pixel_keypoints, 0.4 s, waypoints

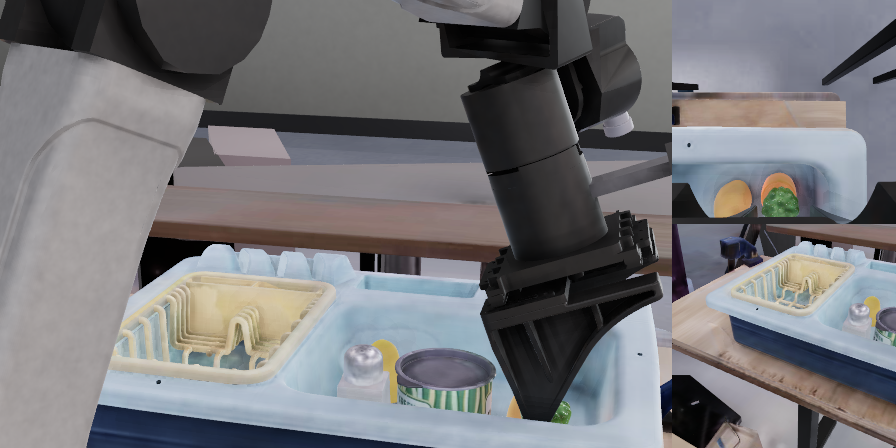R 125 107 636, 34 93 15, -26 24 -93, 45. Camera 356, 0 -96 -28

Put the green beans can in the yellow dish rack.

R633419483694657496698719486
